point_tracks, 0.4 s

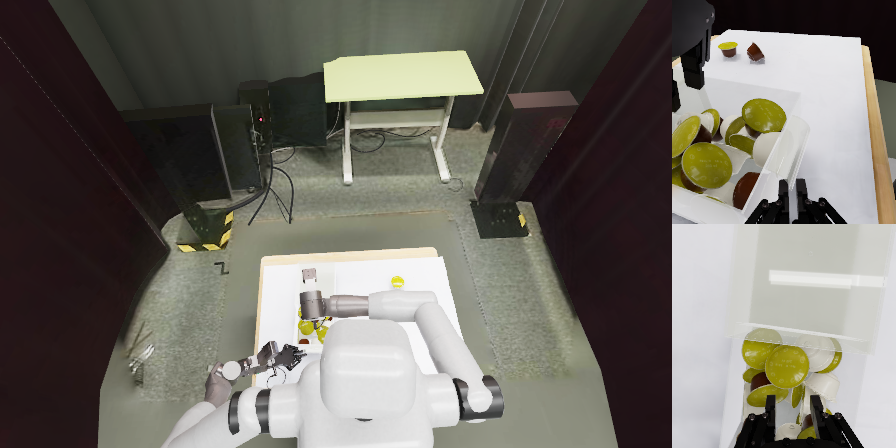R -81 332 1307, -5 35 94, 99 -8 8, 31. L -117 468 1294, 90 -7 44, 32 78 -54, 7. Camera 1405, -2 -57 -82
0: (313.4, 310.9, 1.194)
1: (306.7, 315.5, 1.305)
2: (320.7, 314.1, 1.309)
10: (271.2, 361.1, 1.242)
11: (304.6, 357.0, 1.287)
12: (302.6, 349.8, 1.301)

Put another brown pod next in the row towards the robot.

0: (311.8, 318.0, 1.193)
1: (302.2, 319.9, 1.307)
2: (323.8, 313.1, 1.314)
10: (271.2, 361.1, 1.242)
11: (304.3, 356.0, 1.289)
12: (302.8, 350.7, 1.300)
